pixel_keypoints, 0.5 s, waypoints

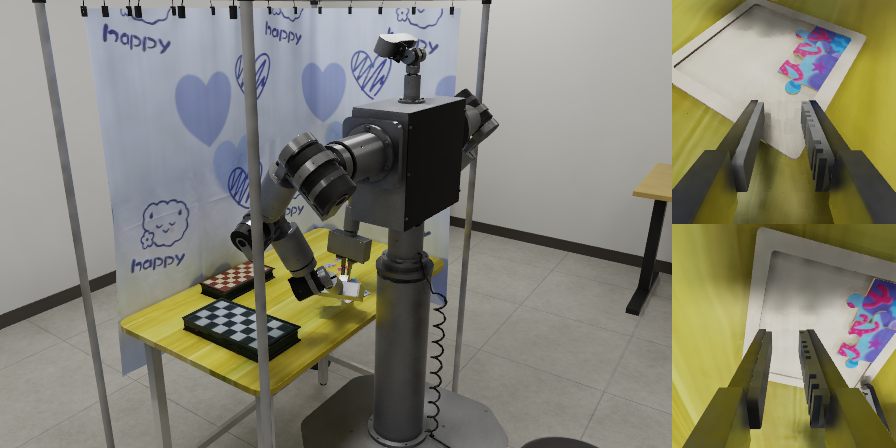R 32 178 1999, -10 95 30, 81 25 -53, 14. L 35 238 1924, 23 31 92, 96 10 -27, 20. Camera 901, 0 -94 -34

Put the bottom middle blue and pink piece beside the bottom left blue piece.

R521540486515587490524593484 L502598500517612499503609500
